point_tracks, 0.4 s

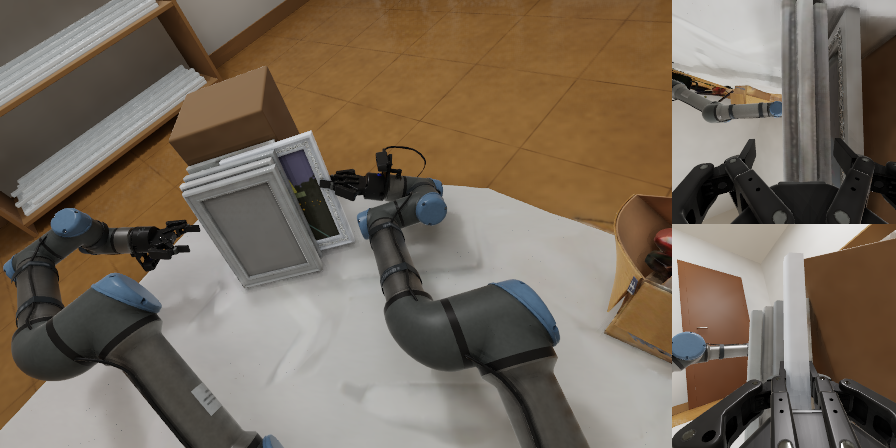R -33 -117 1015, -99 -10 -6, 1 -59 81, 25. L -400 40 1053, 100 -3 -3, 1 -59 81, 87. Camera 881, -31 -61 -73
0: (367.2, 185.9, 1.023)
1: (323.6, 185.3, 0.997)
2: (324.2, 177.3, 1.033)
10: (153.4, 239.3, 1.056)
11: (200.8, 227.0, 1.096)
12: (188.8, 250.5, 1.009)

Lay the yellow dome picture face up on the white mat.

0: (369.1, 185.3, 1.021)
1: (325.6, 182.4, 1.006)
2: (325.8, 178.7, 1.022)
10: (151.9, 240.1, 1.056)
11: (199.4, 227.7, 1.096)
12: (187.2, 251.3, 1.009)
